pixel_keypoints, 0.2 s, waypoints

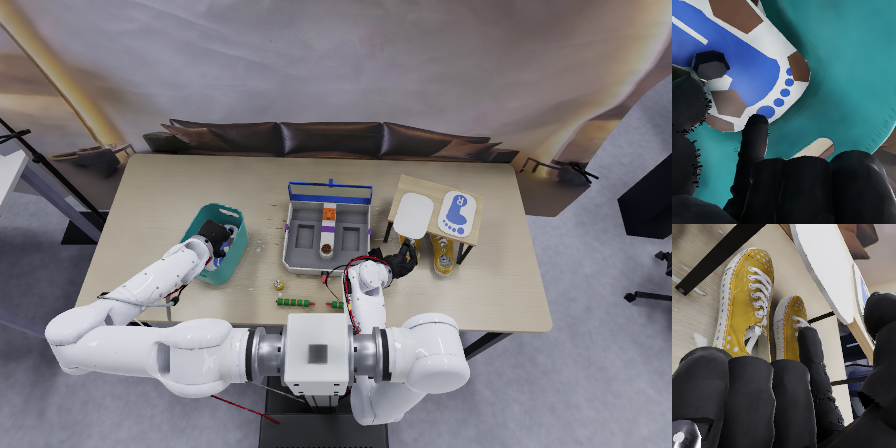R 229 65 1244, 47 -85 25, -27 -41 -87, 35, tips -47 -122 198, -26 -164 198, -42 -128 96, -29 -131 86, -8 -124 84. L -397 71 1308, -1 49 87, 10 -87 49, 35, tips -20 130 202, -13 170 188, -28 134 93, -16 135 89, 2 128 78. Camera 1279, 1 -49 -87

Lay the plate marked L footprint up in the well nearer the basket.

R555578500572533496570526503t500500500l500500500 L374506500385519502381544498t500500500
